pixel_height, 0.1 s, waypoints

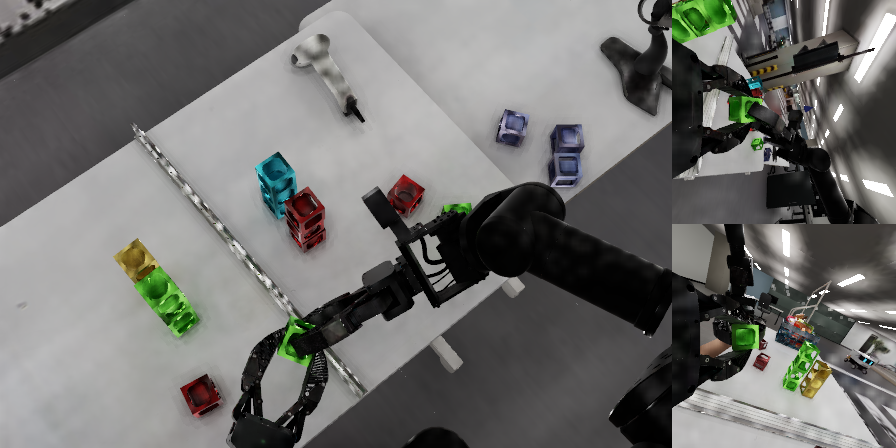R -48 1002 221, -86 23 -45, -4 86 51, 44. L -52 1004 216, 34 4 94, 91 24 -34, 44. Camera 1167, 0 93 36, 100 0 0

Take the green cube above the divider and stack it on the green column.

R301340166501500500460 L299343164501500500456
